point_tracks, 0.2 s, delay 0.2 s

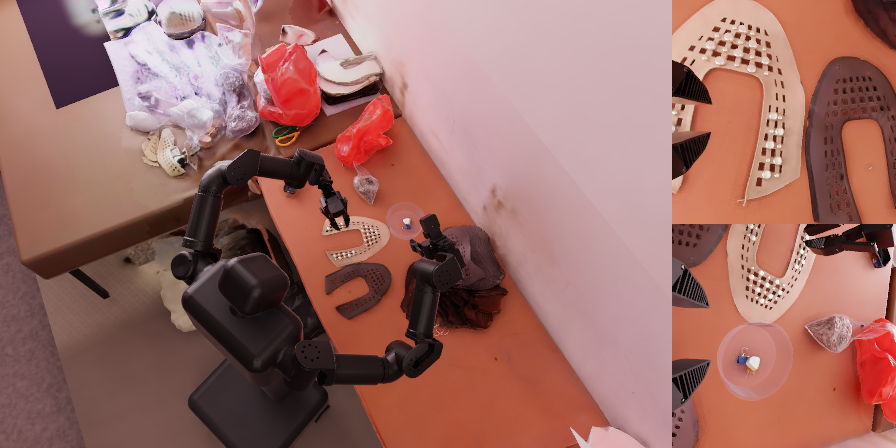R 286 52 1707, -26 -18 95, 87 -47 15, 43. L 22 5 1876, 28 68 67, -92 40 -2, 23. Camera 1754, 0 -45 -89
0: (435.3, 246.8, 1.593)
1: (411.7, 243.4, 1.702)
2: (427.2, 234.7, 1.712)
10: (332.5, 202.6, 1.796)
11: (336.5, 227.5, 1.876)
12: (346.9, 222.9, 1.877)

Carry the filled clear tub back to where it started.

0: (435.2, 246.7, 1.593)
1: (411.5, 243.5, 1.702)
2: (427.3, 234.6, 1.712)
10: (303.1, 202.7, 1.797)
11: (298.4, 227.3, 1.877)
12: (310.0, 226.1, 1.882)
